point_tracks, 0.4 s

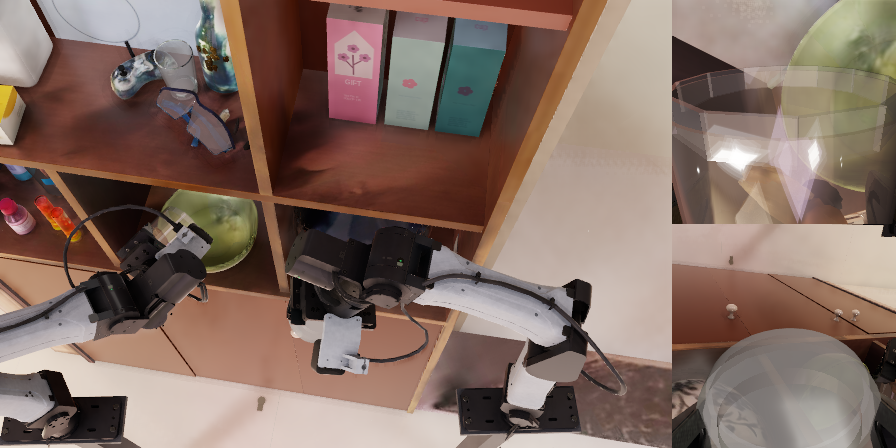R -27 132 986, -39 37 85, -92 -12 -37, 76. L -293 32 1154, -9 -53 84, 68 59 44, 75. Camera 1215, 0 -45 -89
0: (350.6, 291.2, 0.884)
1: (347.3, 317.0, 1.003)
2: (286.0, 312.1, 0.968)
10: (154.3, 285.0, 1.053)
11: (185.7, 258.4, 1.175)
12: (141.6, 226.0, 1.133)

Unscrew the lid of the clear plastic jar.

0: (350.7, 291.2, 0.884)
1: (334.9, 316.0, 0.996)
2: (299.3, 313.2, 0.976)
10: (156.3, 272.5, 1.067)
11: (171.8, 245.1, 1.184)
12: (147.0, 226.6, 1.159)
